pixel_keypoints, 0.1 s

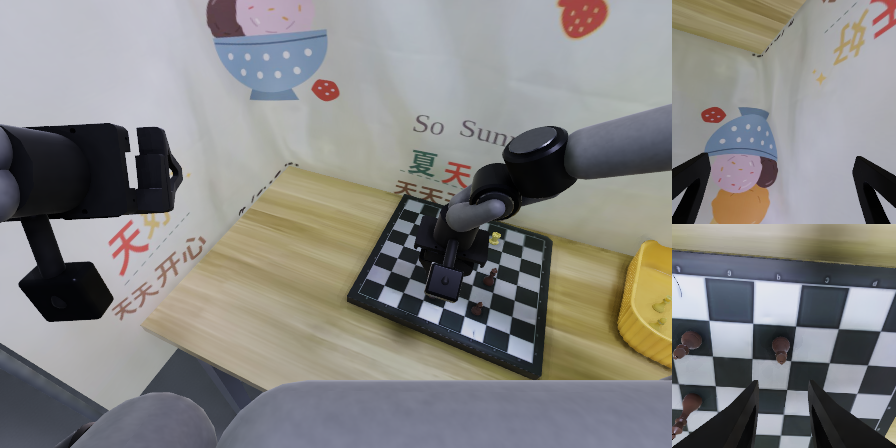R 174 83 560, 0 70 72, -93 -26 25, 31. L -203 -47 325, -1 -12 99, -100 5 0, 89. Base. Camera 542, 0 -70 -71

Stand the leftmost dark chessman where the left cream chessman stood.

R619512517618591512585576514
